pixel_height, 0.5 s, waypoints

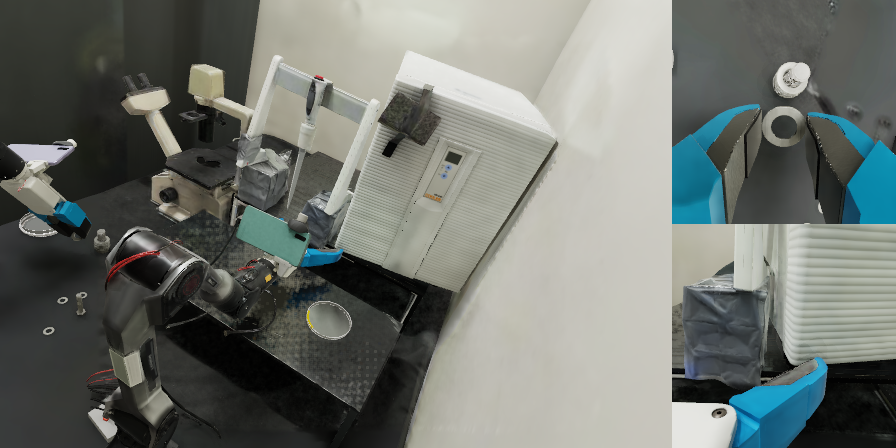R 97 569 786, 44 6 89, 90 -1 -44, 157. L -461 689 757, 26 87 43, 96 -23 -13, 31. Camera 782, 15 54 83, 96 -27 0

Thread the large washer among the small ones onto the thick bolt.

R312236213500500500500 L093226087501500500489
